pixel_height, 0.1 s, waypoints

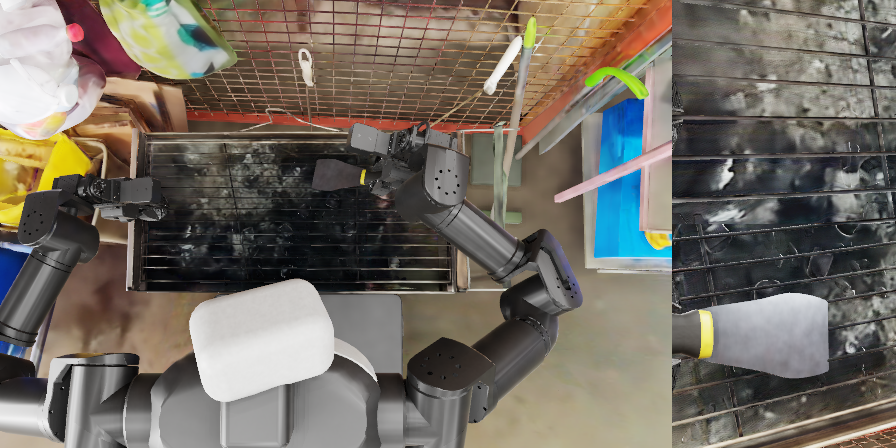R 81 1240 263, -31 95 0, 19 6 98, 31. L -377 1305 206, 38 92 0, 1 0 -100, 3. Camera 1361, 0 99 13, 100 0 0

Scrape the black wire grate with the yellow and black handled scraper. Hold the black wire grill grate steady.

R353177113501499500469 L165209056500500500497
